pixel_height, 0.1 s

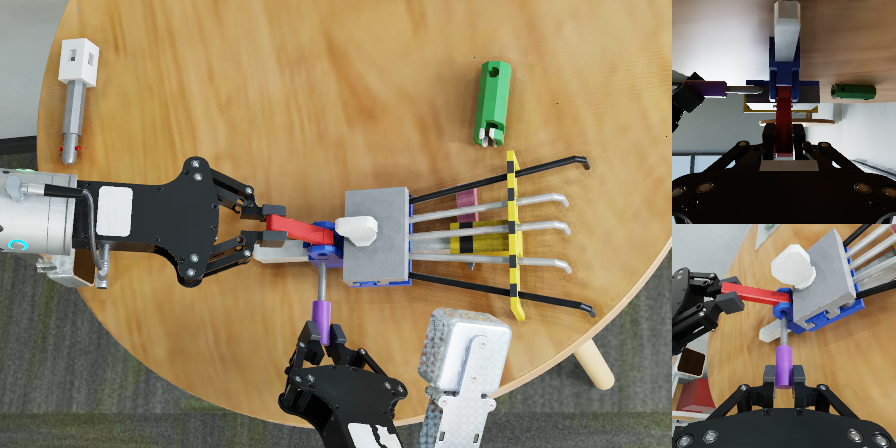R -215 673 135, -42 45 79, 71 71 -2, 12. L -245 633 215, 88 48 0, 0 0 100, 11. Camera 715, -28 91 31, 96 29 0

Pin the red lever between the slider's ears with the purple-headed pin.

R324343043500500500488 L268226082500500500489
